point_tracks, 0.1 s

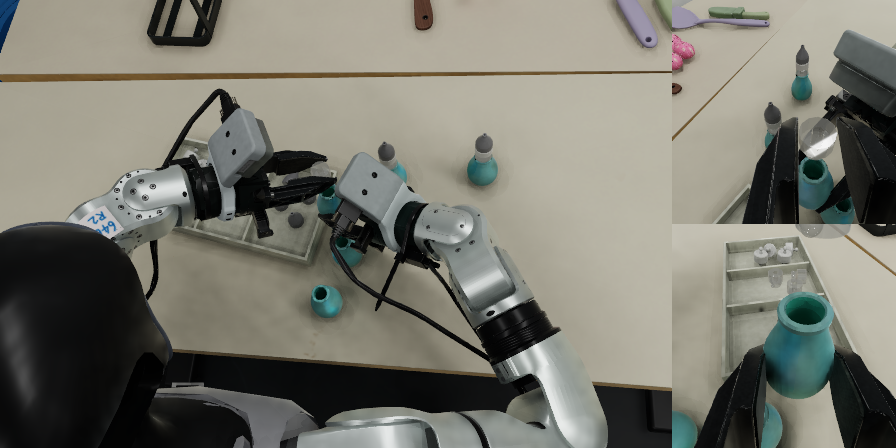R -2 -22 729, -74 -22 64, 48 -84 27, 28. L -17 -54 656, 92 -20 33, 33 85 -42, 19. Camera 742, -18 -37 -91
0: (421.9, 228.0, 0.652)
1: (323.8, 222.5, 0.722)
2: (344.3, 186.8, 0.735)
10: (202.6, 193.0, 0.617)
11: (326.0, 186.7, 0.648)
12: (313.6, 155.5, 0.665)

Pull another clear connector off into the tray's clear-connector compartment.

0: (442.1, 240.0, 0.644)
1: (345.9, 225.7, 0.717)
2: (353.8, 210.4, 0.723)
10: (172.3, 195.2, 0.629)
11: (291.3, 180.6, 0.667)
12: (285.2, 165.0, 0.675)
